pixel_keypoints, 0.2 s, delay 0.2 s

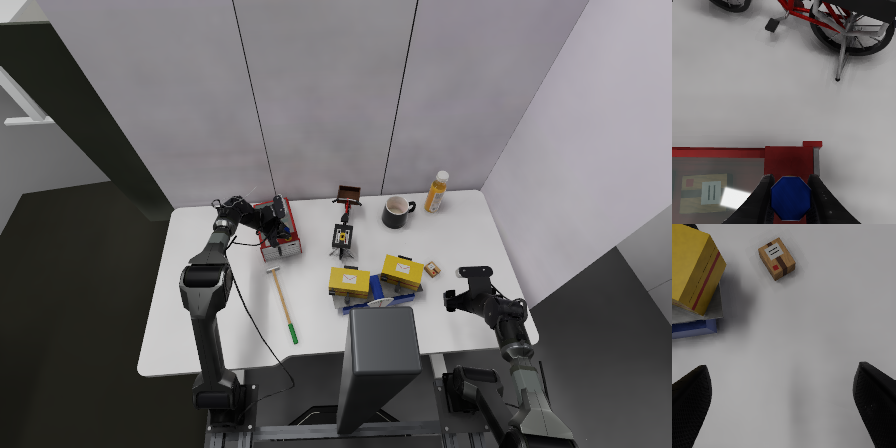R 343 195 942, -5 4 100, 100 -5 5, 82. L -161 28 1119, 54 31 78, 28 81 -52, 17. Camera 1072, 0 -55 -84

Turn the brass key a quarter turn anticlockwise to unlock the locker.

R646619500605608500644605500 L425501517452523520450516512
